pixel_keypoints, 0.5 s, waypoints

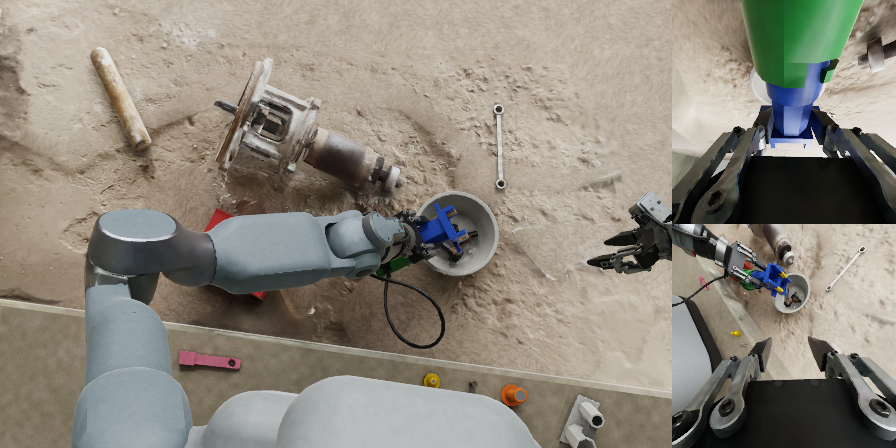R 433 46 1262, -50 14 86, 67 -56 48, 54. L 181 18 1431, 53 -5 85, -42 -88 21, 44. Camera 1551, 0 -21 -98

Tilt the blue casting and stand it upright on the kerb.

R826529500750563499775522501 L569521483596508482600522489
